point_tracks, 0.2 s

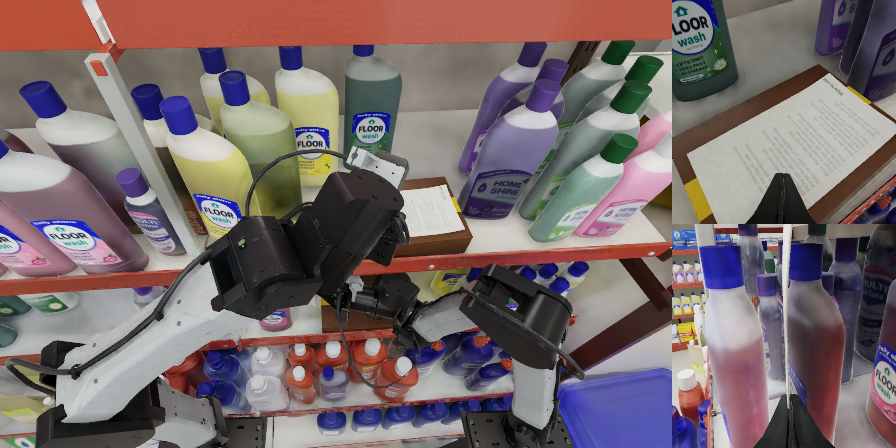R -50 139 734, -97 -19 14, 24 -76 60, 1. L 65 -23 491, 43 -36 83, 88 37 -30, 0. Camera 821, 2 -62 -78
0: (367.0, 299.4, 0.718)
1: (311.8, 291.4, 0.728)
2: (314.5, 283.2, 0.741)
10: (347.4, 241.0, 0.392)
11: (386.8, 210.9, 0.488)
12: (374.3, 206.0, 0.494)

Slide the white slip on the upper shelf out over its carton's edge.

0: (353.9, 300.3, 0.729)
1: (299.7, 293.2, 0.740)
2: (302.2, 285.3, 0.752)
10: (372.0, 217.1, 0.436)
11: (399.9, 193.9, 0.536)
12: (387.9, 189.9, 0.541)
